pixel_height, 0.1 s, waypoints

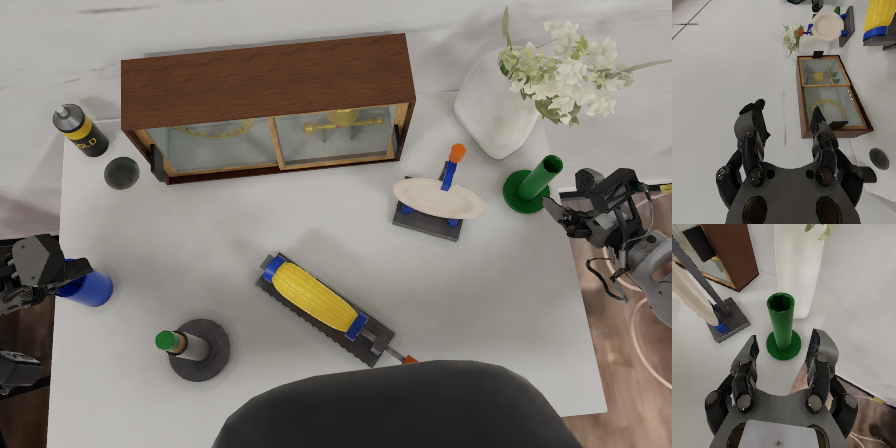R 375 871 319, -55 34 76, 81 1 58, 69. L -328 675 152, 91 0 42, 0 100 0, 60. Camera 975, 0 96 28, 100 0 0

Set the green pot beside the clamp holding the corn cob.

R553181097500499500501 L071261300500500500499
